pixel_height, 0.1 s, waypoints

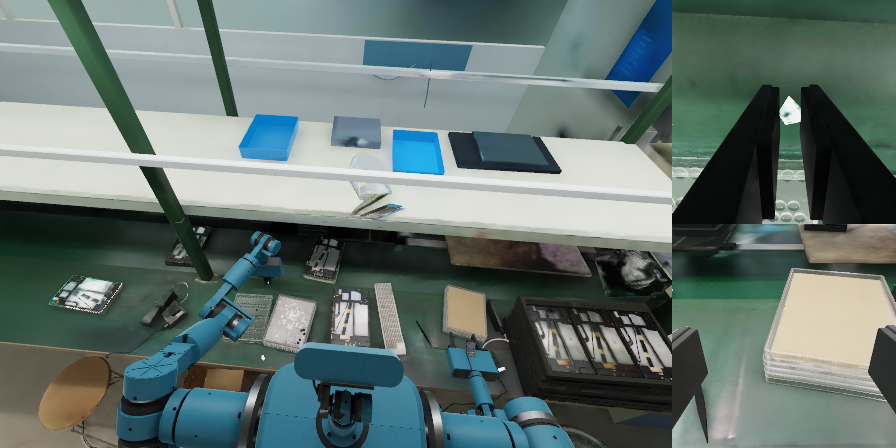R 486 1112 458, 10 34 94, 99 -2 -10, 72. L -279 1207 750, 0 100 0, 100 0 -3, 9. Camera 1252, 2 74 67, 100 -2 0

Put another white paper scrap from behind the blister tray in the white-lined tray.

R462338140500500500500 L268283056500508500494
